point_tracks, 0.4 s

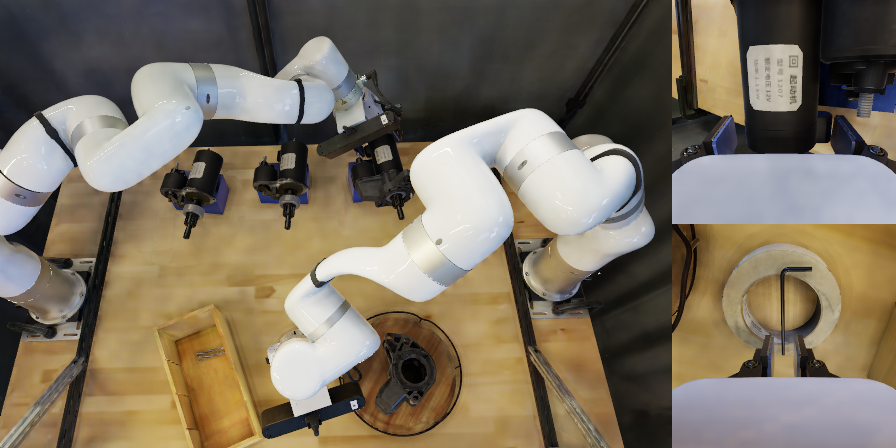R -76 243 917, -8 15 99, -95 28 -12, 17. L 106 -186 1089, 50 46 74, -86 34 37, 88. Camera 998, -1 -43 -90
0: (297.7, 355.0, 0.798)
1: (306.8, 344.1, 0.919)
2: (288.5, 350.0, 0.914)
10: (357.7, 112.3, 1.001)
11: (360.9, 153.9, 1.109)
12: (402.4, 135.2, 1.069)

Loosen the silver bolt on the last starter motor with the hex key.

0: (302.4, 367.3, 0.827)
1: (310.6, 355.3, 0.947)
2: (293.4, 360.9, 0.943)
10: (357.9, 111.5, 0.999)
11: (361.2, 153.3, 1.108)
12: (403.0, 134.3, 1.068)
